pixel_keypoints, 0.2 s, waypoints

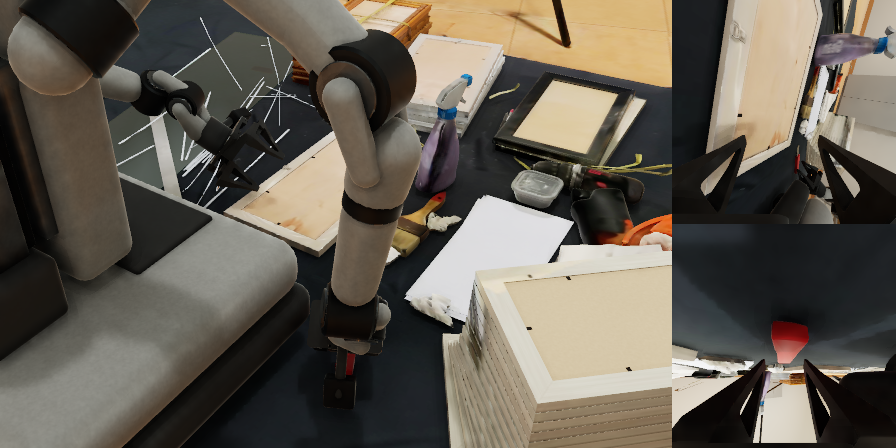R 22 162 1132, 9 25 96, -99 -8 12, 46. L -129 -98 1407, 81 53 23, 56 -60 -57, 88. Camera 830, 0 -81 -59

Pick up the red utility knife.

R508653504538670504491664504 L375367499446391498415451500
